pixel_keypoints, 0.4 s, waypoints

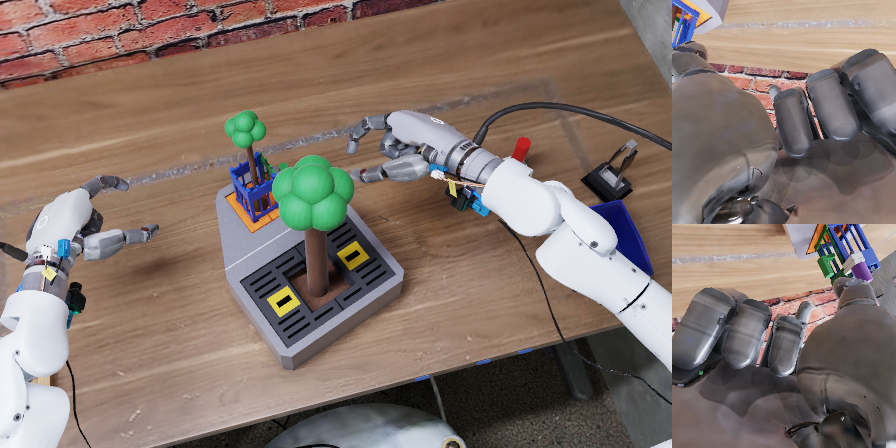R 29 -91 1072, -73 39 56, 8 87 -49, 30, tips -58 -145 230, -55 -183 231, -26 -148 133, -5 -150 127, 11 -158 120. L -296 -14 1064, 46 6 89, -61 -71 36, 73, tips -84 127 218, -83 213 217, -34 149 119, -15 153 120, 4 157 115. Camera 1112, 0 -46 -89

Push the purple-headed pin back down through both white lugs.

R650350518584378523586423523t500500500i500501500 L236476500283451501317522499t500500500i500500500m500500500
